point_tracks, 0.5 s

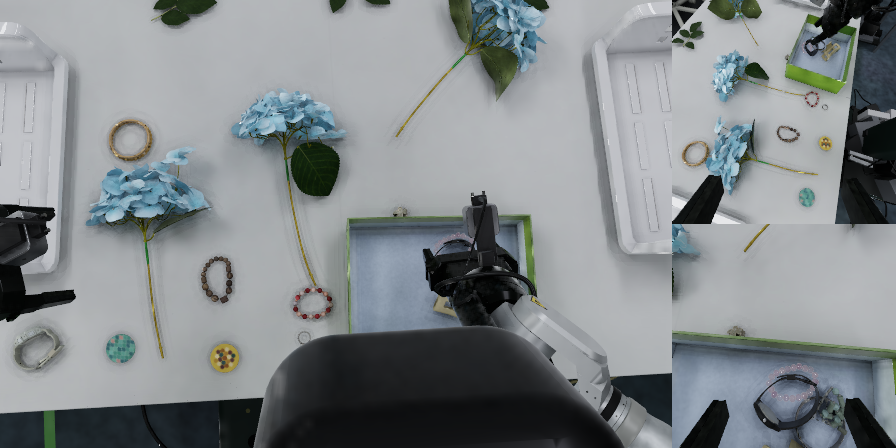R 182 44 977, -8 -41 91, 99 -13 3, 86. L -313 35 737, 67 -5 74, 33 91 -24, 88. Camera 1055, 0 -18 -98
0: (484.2, 296.5, 0.868)
1: (424.7, 259.3, 0.975)
2: (496.8, 249.3, 0.978)
10: (-72.1, 266.4, 0.648)
11: (61.8, 302.4, 0.724)
12: (39.6, 211.8, 0.750)

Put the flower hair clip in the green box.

0: (451.2, 208.4, 0.806)
1: (408.3, 199.1, 0.922)
2: (449.9, 195.1, 0.926)
